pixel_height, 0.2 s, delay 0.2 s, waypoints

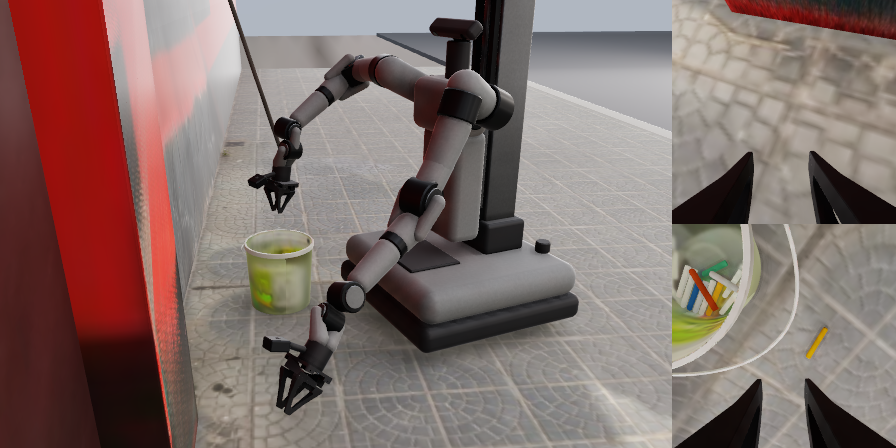R -178 634 1875, -13 99 -7, -70 -4 72, 27. L -98 768 1073, -51 71 -49, -48 24 84, 35. Base. Camera 876, 0 34 94, 100 0 0

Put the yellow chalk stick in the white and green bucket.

R278213221497508501502 L286405109500500500499
